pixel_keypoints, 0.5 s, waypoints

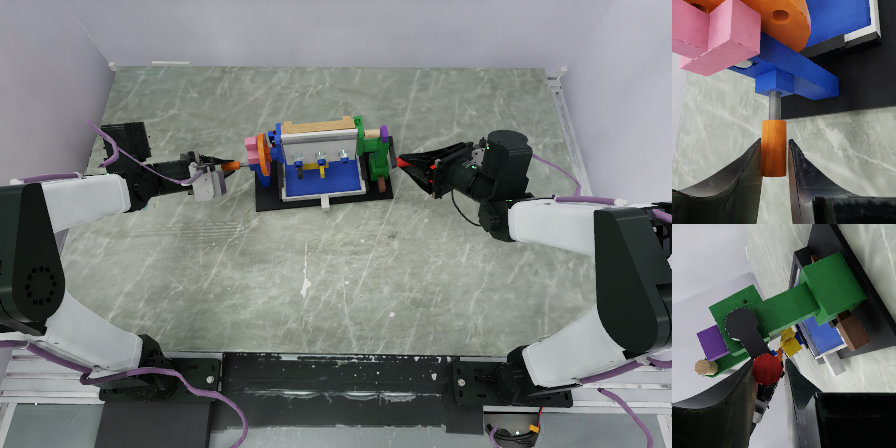R 142 -123 719, -56 -49 67, 10 76 65, 19. L -215 -117 746, 83 -23 51, 9 95 29, 17. Camera 720, 0 -39 -92

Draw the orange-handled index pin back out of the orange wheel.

R616452531570402532570424525 L333429500396425499393402501
